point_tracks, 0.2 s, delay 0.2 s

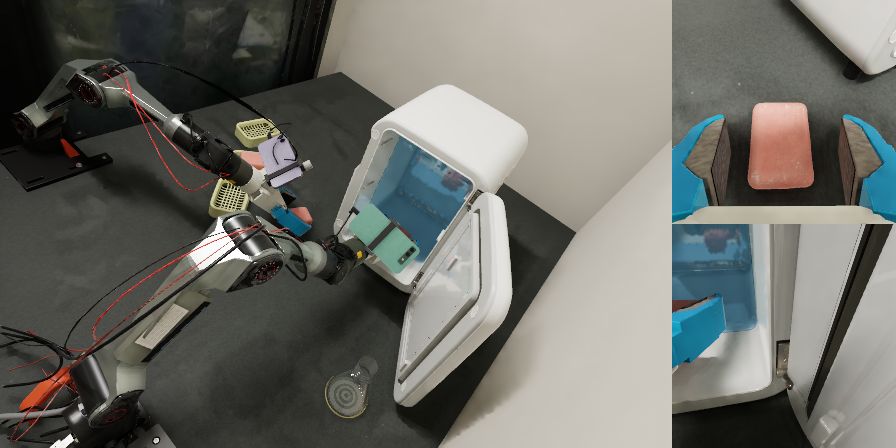R 156 24 1044, 55 -14 82, 69 64 -35, 85. L -102 -24 1075, 48 38 79, 40 71 -58, 94. Camera 786, 27 -67 -69
0: (375.6, 242.0, 0.945)
1: (382.9, 220.3, 1.062)
2: (413.8, 247.1, 1.026)
10: (268.3, 194.6, 0.980)
11: (304.5, 230.5, 1.042)
12: (289.4, 199.7, 1.108)

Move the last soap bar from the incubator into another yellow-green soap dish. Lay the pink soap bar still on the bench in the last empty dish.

0: (374.1, 242.5, 0.949)
1: (381.4, 220.9, 1.066)
2: (412.2, 247.4, 1.030)
10: (267.3, 193.5, 0.990)
11: (302.7, 228.7, 1.056)
12: (287.3, 197.3, 1.119)
